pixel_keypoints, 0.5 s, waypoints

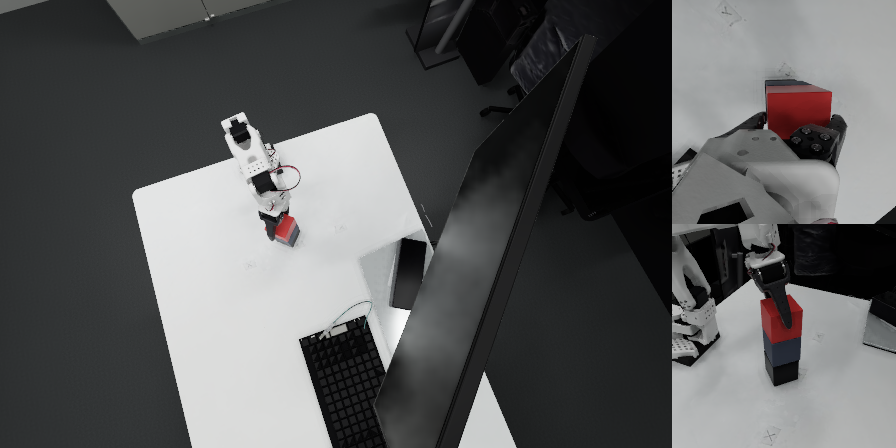R -120 -7 758, 9 38 92, -40 86 -31, 57. Camera 871, 0 -21 -98

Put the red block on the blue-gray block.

R428447480456465485435520469
